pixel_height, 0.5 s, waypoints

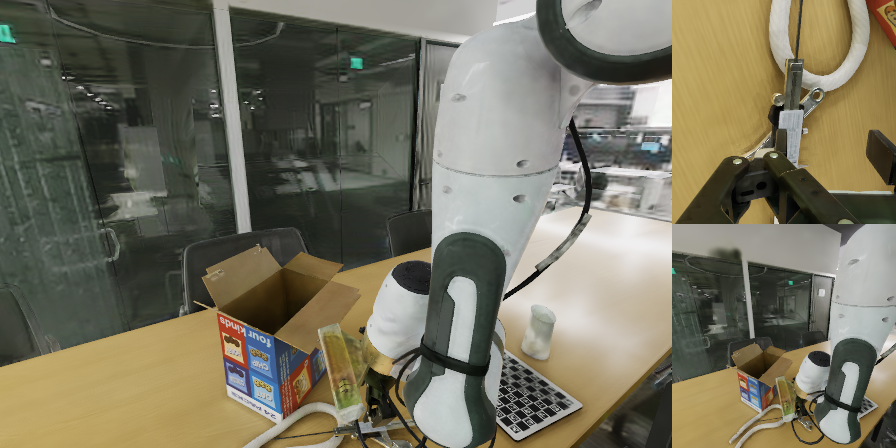R 39 511 496, -20 93 32, -22 -36 90, 62. Camera 608, -1 30 95, 100 3 0

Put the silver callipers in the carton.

R364428034502502500500
